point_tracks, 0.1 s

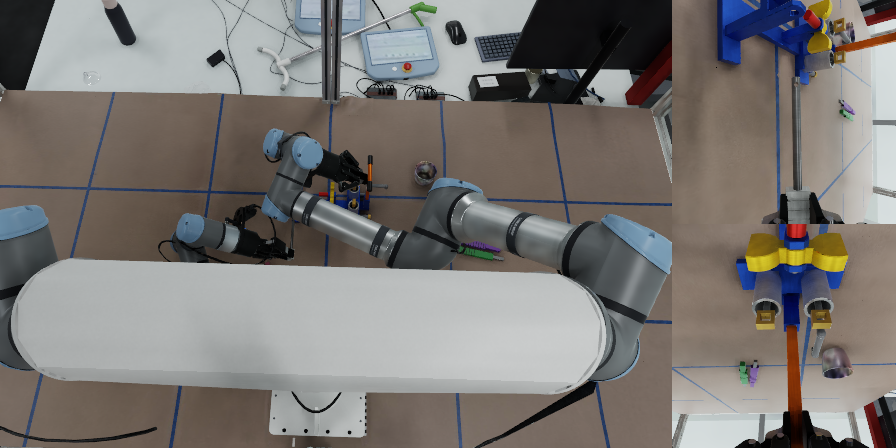R 85 -134 1490, 81 26 52, 4 -92 39, 14. L -143 89 1481, 81 26 53, 59 -30 -75, 22. Camera 1505, 1 -40 -92
0: (331.5, 166.3, 1.428)
1: (364.4, 184.1, 1.483)
2: (364.6, 174.1, 1.497)
10: (251.6, 244.3, 1.418)
11: (291.6, 252.3, 1.466)
12: (284.2, 255.9, 1.497)

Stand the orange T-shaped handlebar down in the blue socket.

0: (331.9, 166.4, 1.430)
1: (364.8, 182.2, 1.488)
2: (365.0, 176.1, 1.496)
10: (251.7, 244.3, 1.418)
11: (289.7, 253.2, 1.474)
12: (286.2, 254.9, 1.489)
